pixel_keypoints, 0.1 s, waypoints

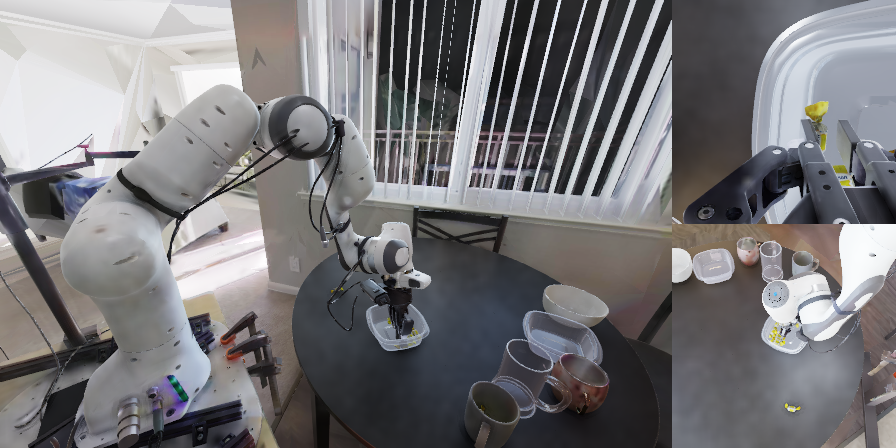R 192 341 799, 6 100 7, -18 -6 98, 21. Camera 663, -1 -91 -41

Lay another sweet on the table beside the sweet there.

R562614502566675516564670490
